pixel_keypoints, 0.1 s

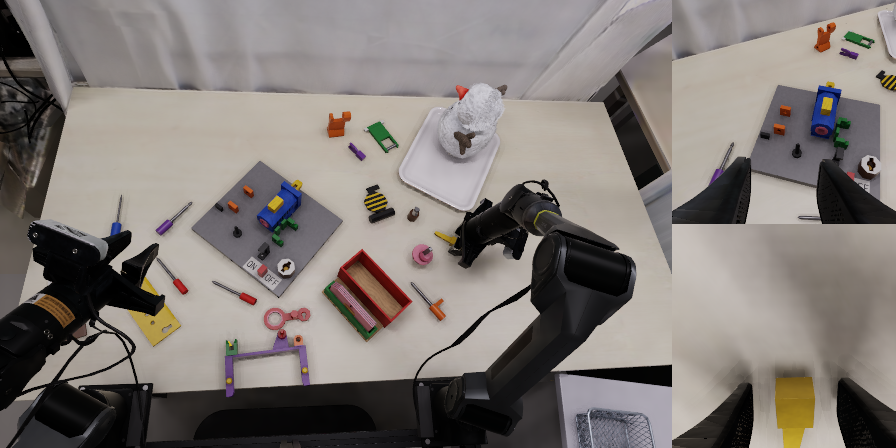R 276 41 943, -26 32 91, -44 80 -41, 44. L -269 31 565, 25 -48 84, 91 41 -4, 35. Camera 859, 11 -41 -91

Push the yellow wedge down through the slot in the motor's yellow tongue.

R653502500626512498617543501 L233619500321547500283521500
